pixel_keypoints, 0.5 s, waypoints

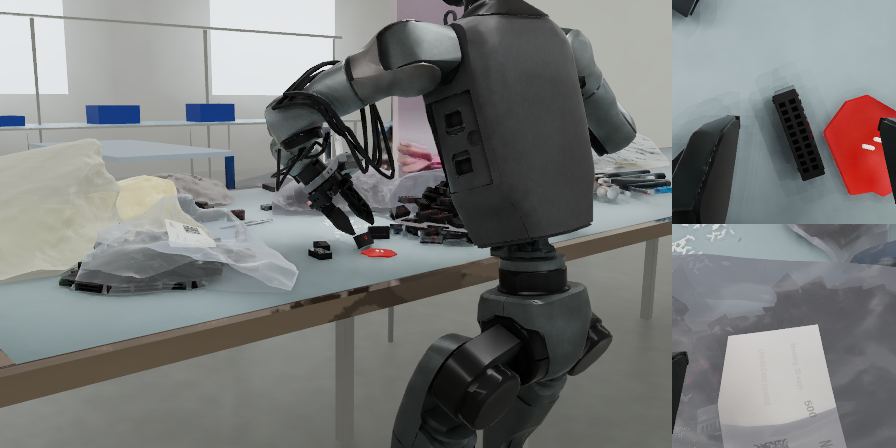R 278 -176 1313, -71 52 48, 49 -13 86, 82. L 39 1 1155, 67 73 12, 50 -32 -81, 52. Camera 242, 0 -98 -18

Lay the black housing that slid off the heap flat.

R700302500638361498655360502 L495409512526508495519508511
